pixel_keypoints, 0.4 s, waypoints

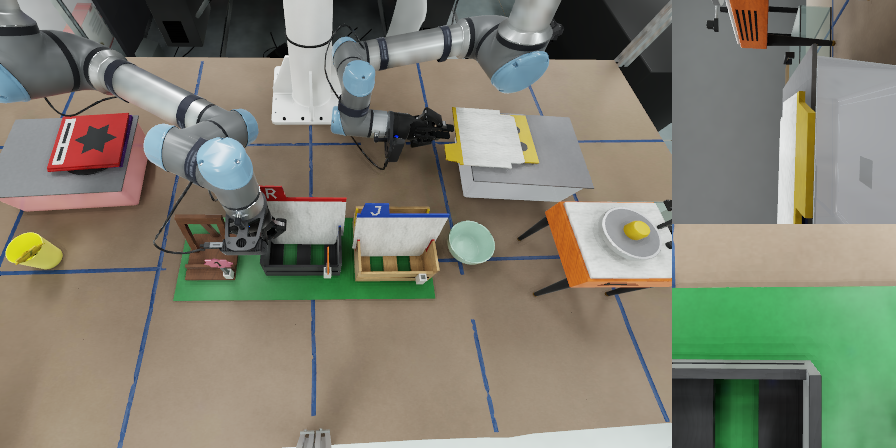R -174 38 759, 0 45 89, -100 1 -1, 7. L 312 -258 874, 99 9 5, -9 42 90, 26. Camera 801, 4 -42 -91

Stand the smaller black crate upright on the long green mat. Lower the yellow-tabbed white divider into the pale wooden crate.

R417488501434523501424523501 L569362519608373507613359516
